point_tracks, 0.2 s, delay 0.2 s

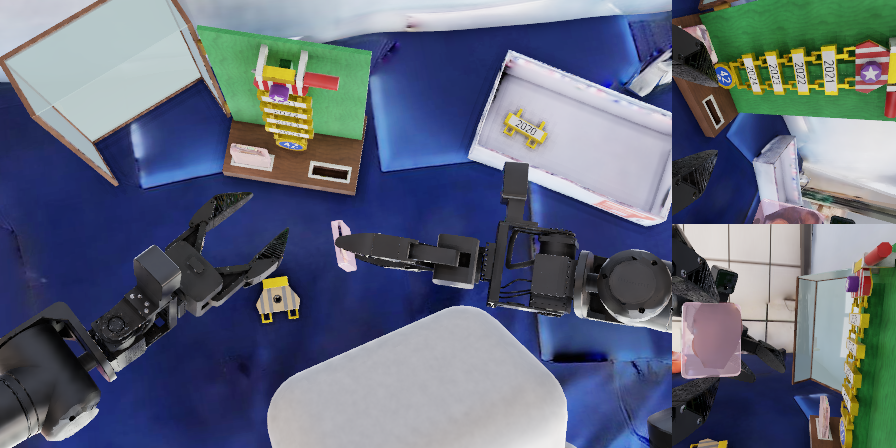R 9 27 922, -97 -13 19, 17 15 97, 71. L -92 -14 1004, 67 -60 44, 72 67 -18, 65. Camera 1132, 0 -19 -98
0: (440.8, 260.0, 0.899)
1: (337.4, 241.3, 0.878)
2: (349.0, 250.6, 0.966)
10: (200.5, 269.9, 0.951)
11: (289.9, 235.1, 0.996)
12: (245.5, 192.8, 1.011)

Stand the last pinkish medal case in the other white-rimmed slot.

0: (441.5, 259.8, 0.899)
1: (338.9, 241.4, 0.883)
2: (349.2, 249.6, 0.961)
10: (175.6, 269.2, 0.884)
11: (282.3, 279.9, 0.906)
12: (264.8, 213.6, 0.922)
